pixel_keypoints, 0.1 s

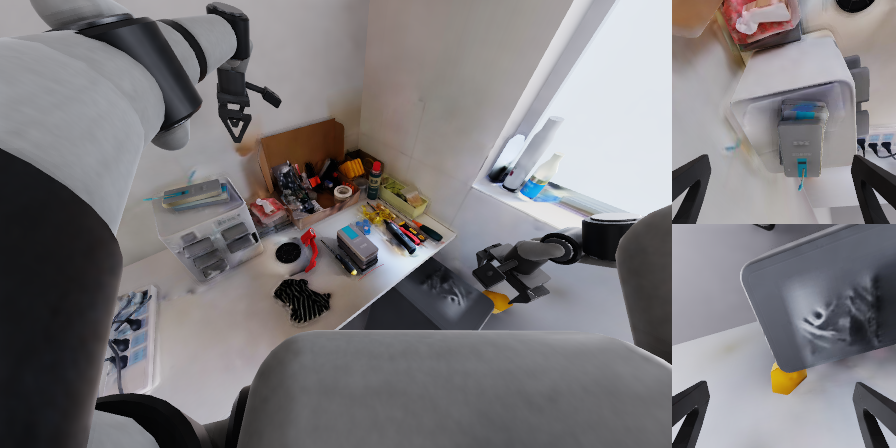R 399 150 529, 0 70 71, -34 -67 66, 89. L -262 -245 556, -23 71 67, 36 70 -62, 89. Base. Camera 620, 0 -70 -71

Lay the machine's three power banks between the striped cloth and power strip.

R690547500 L381300511387392506386363505
